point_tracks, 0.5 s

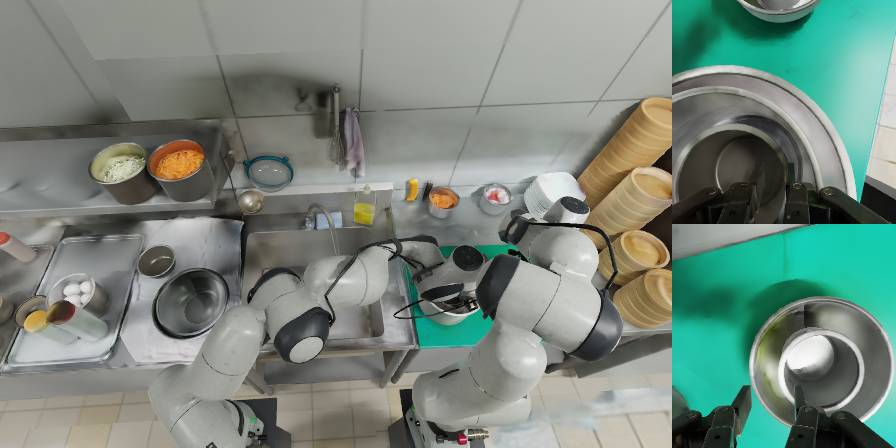R 624 150 1182, 6 57 82, 98 13 -16, 40. L 408 236 1136, 27 45 85, 31 79 -52, 21. Camera 1540, -1 -56 -83
0: (535.7, 250.4, 1.083)
1: (511.8, 267.1, 1.187)
2: (530.6, 269.8, 1.177)
10: (463.3, 285.7, 1.034)
11: (465.3, 302.8, 1.125)
12: (458.9, 291.2, 1.147)

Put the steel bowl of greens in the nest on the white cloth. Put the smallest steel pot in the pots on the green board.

0: (535.8, 250.6, 1.083)
1: (511.9, 267.2, 1.187)
2: (530.7, 269.9, 1.177)
10: (439.5, 274.6, 0.977)
11: (444.7, 294.6, 1.066)
12: (432.9, 279.6, 1.095)
